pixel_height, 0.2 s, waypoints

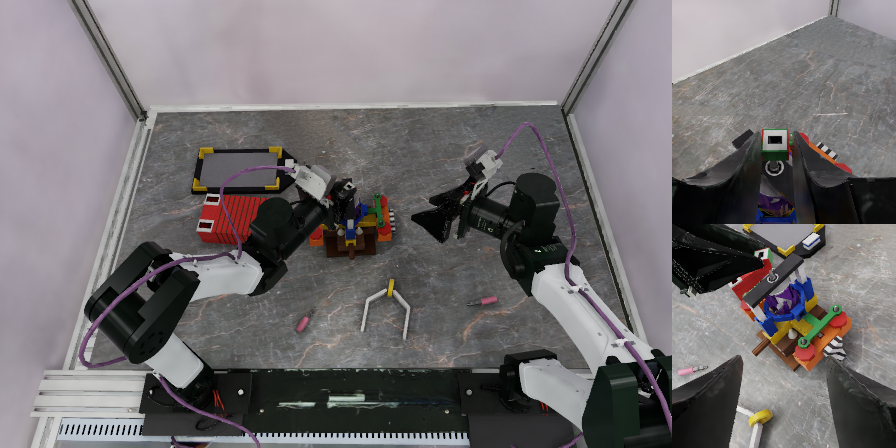R 147 739 464, -80 17 58, 60 28 75, 59. L -2 760 526, 66 -4 75, 75 0 -66, 20. Camera 956, -3 86 50, 100 3 0

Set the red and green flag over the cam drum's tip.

R427207218500501500501 L345190183498499502486
